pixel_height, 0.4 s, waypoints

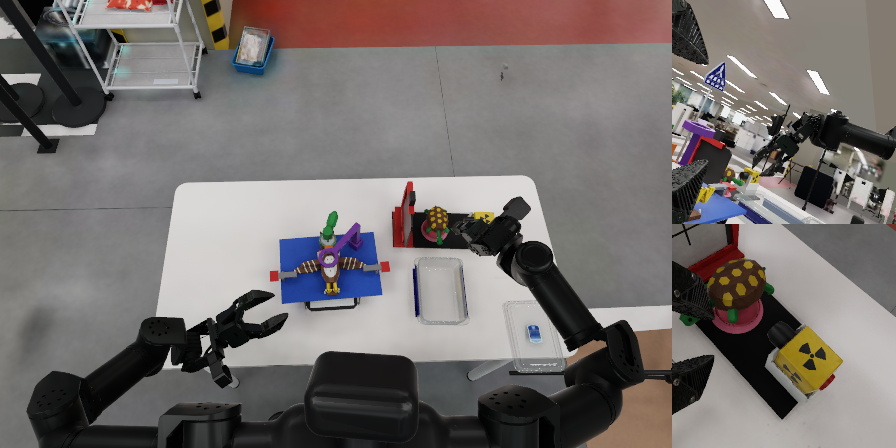R 367 1168 553, -7 90 42, 68 35 -64, 34. L -117 1051 327, 89 -17 42, 31 91 -27, 85. Camera 1280, 0 89 45, 100 -1 0

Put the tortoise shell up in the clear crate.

R452237114487451479501 L285301229500500500499
